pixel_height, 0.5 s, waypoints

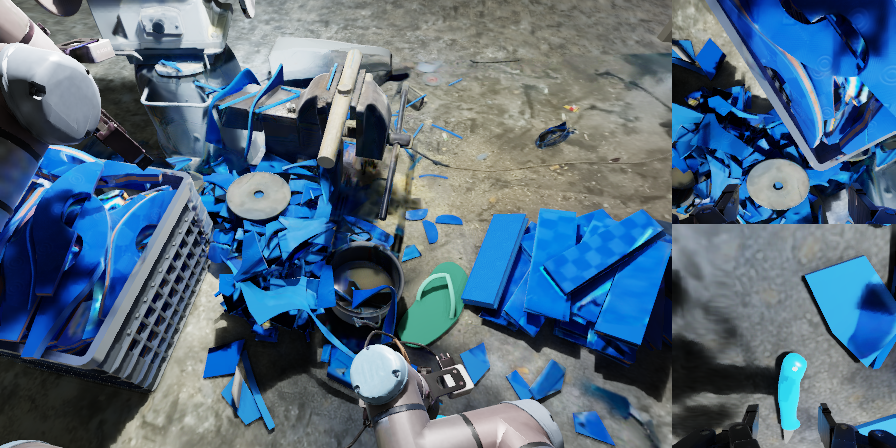R 197 790 79, 46 88 -9, 18 0 98, 52. L -330 432 431, 17 97 19, -73 0 68, 87. Camera 857, 0 83 56, 100 -1 0

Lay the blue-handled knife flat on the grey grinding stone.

R441421018500501500486 L133151426500500500501
